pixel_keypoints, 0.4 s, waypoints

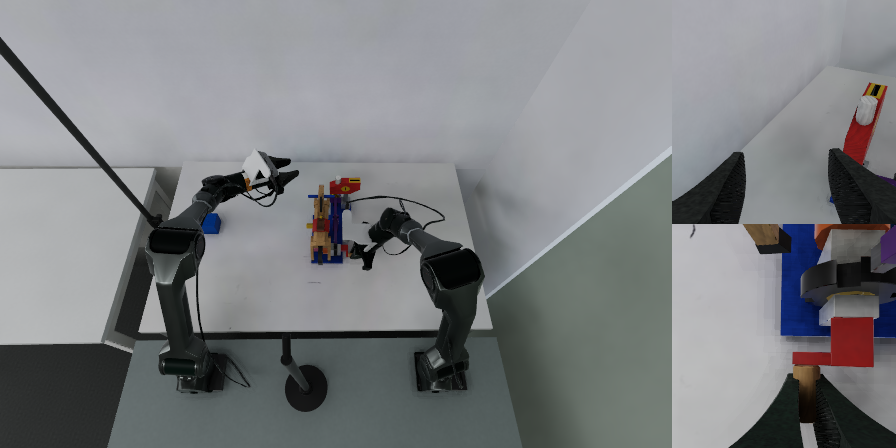R 57 92 1035, -43 45 78, 0 -87 50, 12. L -134 -163 1011, 82 -32 47, 53 74 -41, 50. Camera 980, 1 -50 -87

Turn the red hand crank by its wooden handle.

R540506484519537488519528483 L417433500461432498448405502
